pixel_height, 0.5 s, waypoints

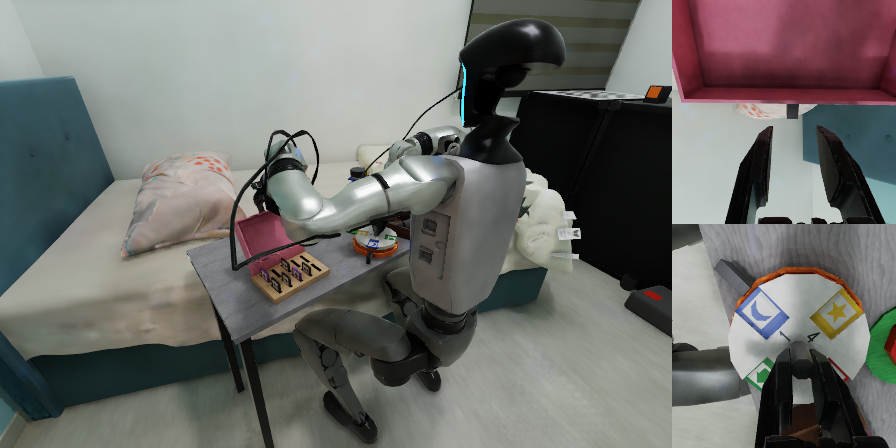R 116 415 705, -23 97 -11, -45 0 89, 15. L -173 292 635, -50 67 55, -75 -1 -67, 34. Camera 563, 0 49 87, 100 0 0

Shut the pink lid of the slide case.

R377232139500500500485 L264200271500500500501
